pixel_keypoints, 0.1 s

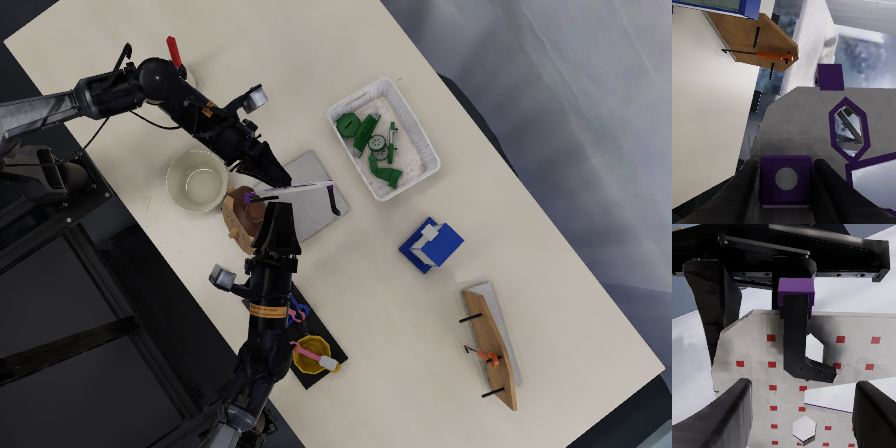R -86 -18 820, 9 -100 -2, 36 5 -93, 44. L -86 -69 849, 75 58 32, 36 5 -93, 22. Camera 1175, 0 -4 -100

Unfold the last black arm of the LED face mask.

R432597495435476498446478492 L380358500446432512442433488
